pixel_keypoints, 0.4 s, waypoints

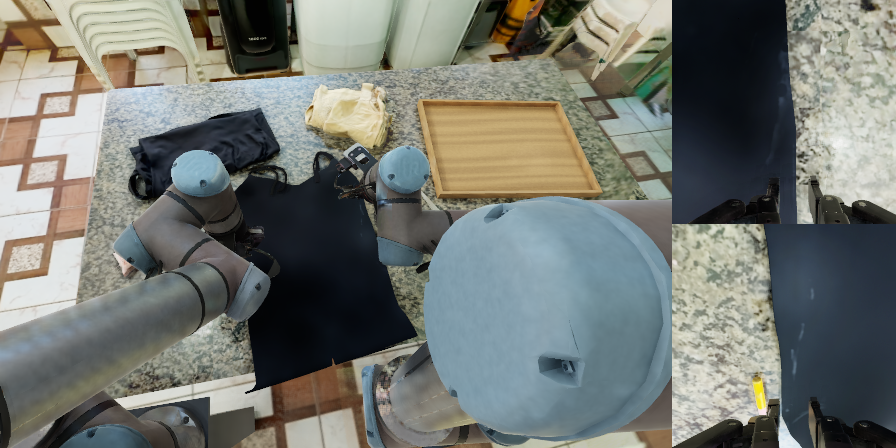R 71 -77 842, -13 3 99, -98 12 -14, 26. L -224 61 779, -6 45 89, -98 12 -13, 26. Camera 777, 7 -45 -89

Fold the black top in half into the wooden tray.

R540444500538453501518456500 L394511532395546527415542527
